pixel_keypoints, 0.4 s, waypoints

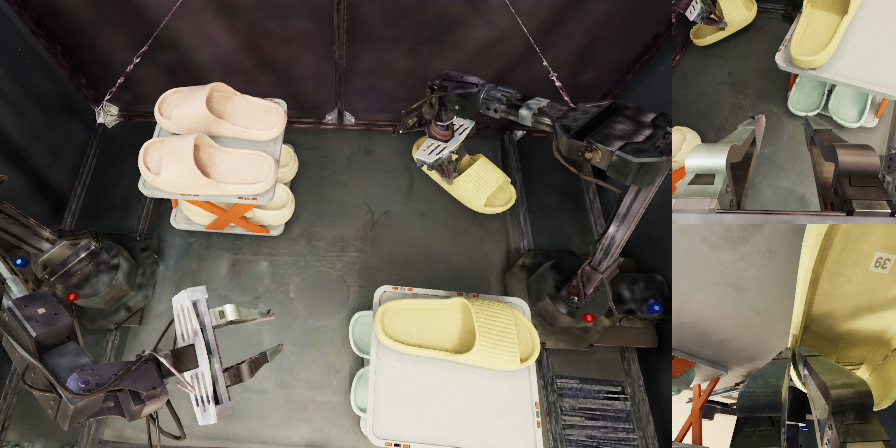R 248 -98 883, 24 70 67, 70 -60 38, 5. L -87 144 534, 67 -5 74, 32 92 -23, 34. Camera 850, 0 -40 -91

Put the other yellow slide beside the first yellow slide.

R603393316610474336614463335 L349703500440694499428630501
